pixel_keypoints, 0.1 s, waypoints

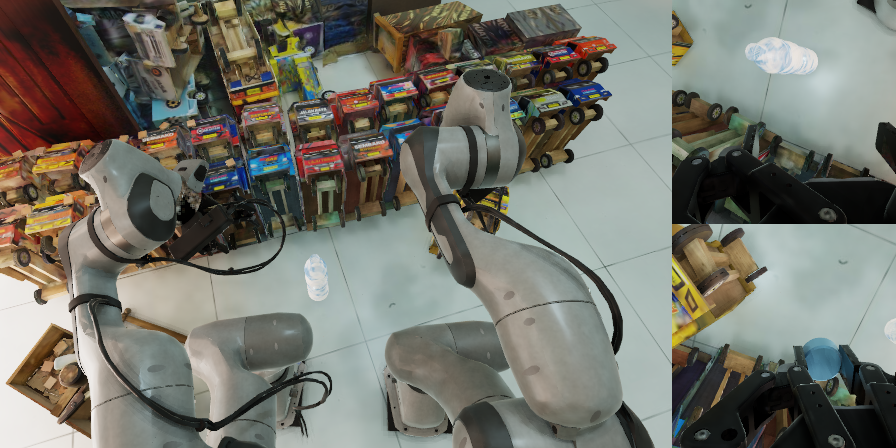R 225 -54 871, 0 48 88, -80 53 -29, 30. L -205 29 848, 45 39 80, -77 62 13, 87. Camera 1142, 0 -48 -88

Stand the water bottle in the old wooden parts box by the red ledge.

R587433506578474501574483509 L367512534398571509427516516
